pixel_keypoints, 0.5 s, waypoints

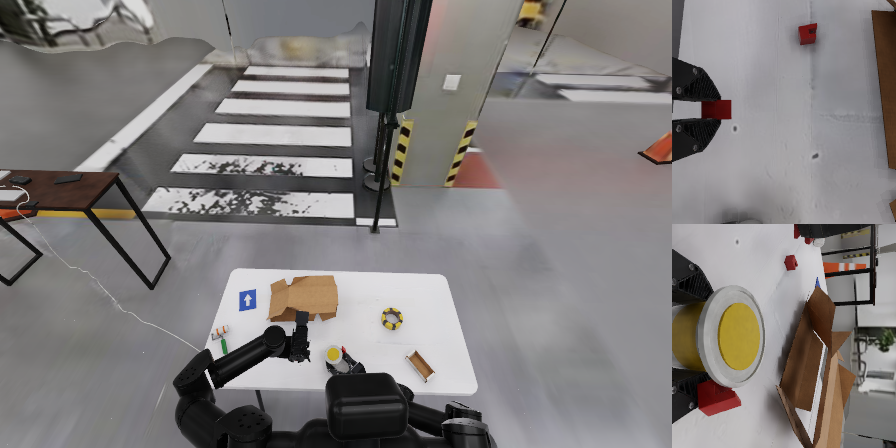R -14 582 1222, -66 -29 69, 73 -49 48, 58. L -163 549 1142, -18 62 77, 98 13 13, 18. Camera 1299, 2 -70 -71

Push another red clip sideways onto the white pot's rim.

R515727499490708501501692496 L478706462481713472475711477
